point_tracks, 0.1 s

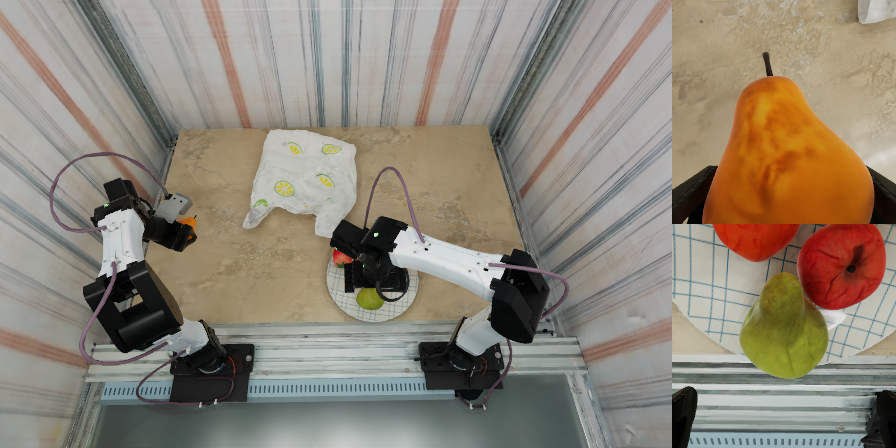R 90 153 882, 3 51 86, 100 -2 -2, 95. L -402 24 955, 18 13 97, 91 35 -22, 66. Camera 965, -1 -50 -87
0: (376.8, 267.0, 0.779)
1: (349.6, 288.0, 0.883)
2: (397.3, 287.1, 0.881)
10: (150.5, 227.6, 0.838)
11: (195.1, 239.2, 0.945)
12: (168.2, 227.4, 0.964)

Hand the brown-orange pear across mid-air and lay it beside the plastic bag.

0: (375.1, 272.7, 0.803)
1: (348.4, 292.6, 0.907)
2: (395.1, 291.7, 0.905)
10: (157.5, 234.9, 0.869)
11: (197.6, 244.0, 0.978)
12: (176.1, 234.5, 0.993)
